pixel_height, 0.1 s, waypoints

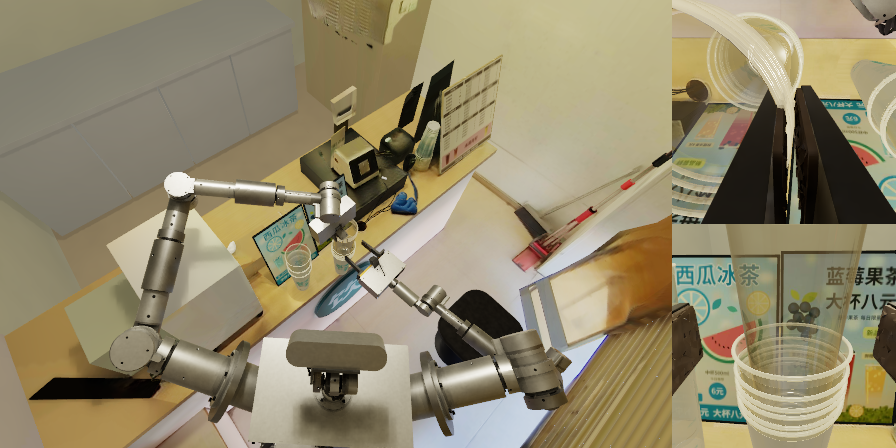R 95 1102 547, -72 0 69, 69 0 72, 78. L 19 1027 567, 7 99 7, -75 10 -65, 3. Camera 1362, 2 86 51, 100 -2 0

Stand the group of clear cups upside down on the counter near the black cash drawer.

R355250266500500500500 L335231373500500500498
